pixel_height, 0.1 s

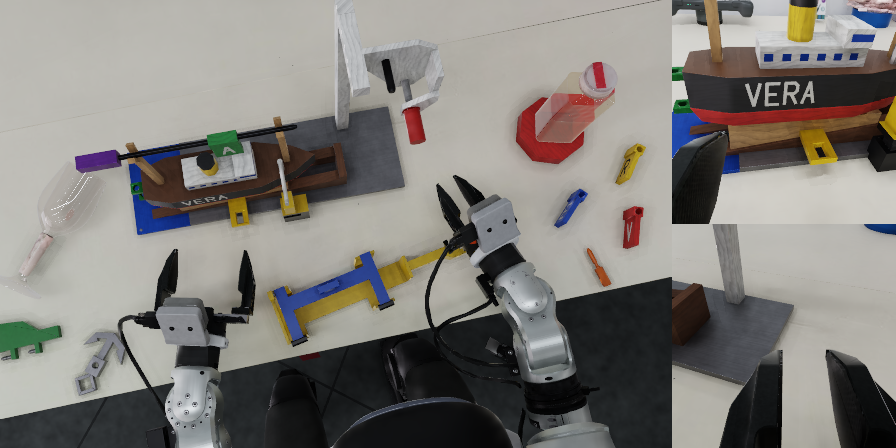R 146 764 198, -46 22 86, 88 -2 48, 18. L -153 746 103, 6 12 99, 99 -11 -5, 82. Camera 844, 0 98 19, 100 0 0

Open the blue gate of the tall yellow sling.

R450199083497479496482 L207269100502521505500
